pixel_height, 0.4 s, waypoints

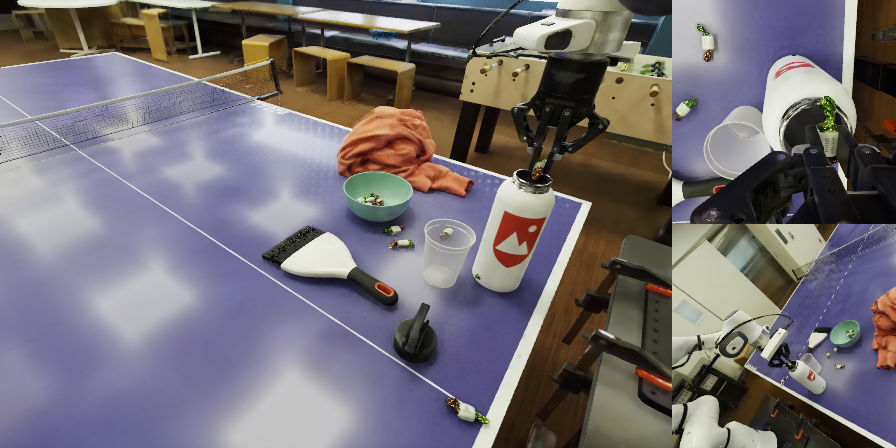R 342 253 535, 3 100 -2, 75 -3 -66, 17. Camera 506, 1 58 81, 100 -2 0

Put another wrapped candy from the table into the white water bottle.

R538165252501502504483
